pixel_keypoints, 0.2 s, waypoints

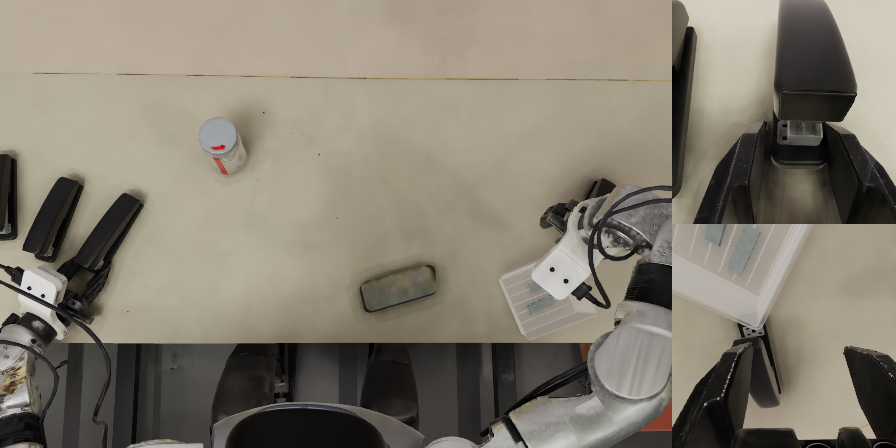R 297 14 769, -1 12 99, -77 -64 6, 52. L -339 55 838, 40 -69 60, 88 46 -7, 29. Camera 855, 3 -16 -99

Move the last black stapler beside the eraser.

R792523523777550520728502521 L201660507264561504252551501
